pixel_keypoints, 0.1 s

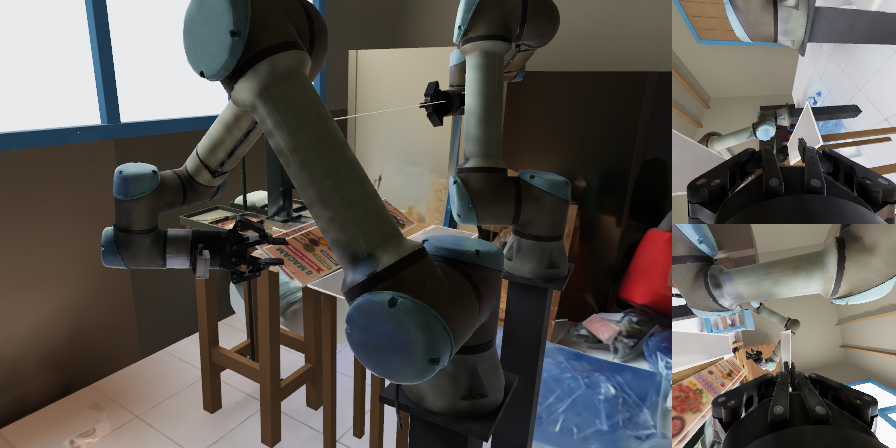R 242 -324 1364, -55 22 -81, -15 -98 -16, 3. L -114 56 1006, 96 5 28, -15 93 33, 40. Camera 421, 0 -96 -29

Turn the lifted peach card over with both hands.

R603342487586349486587340486 L371467542424512524432470519
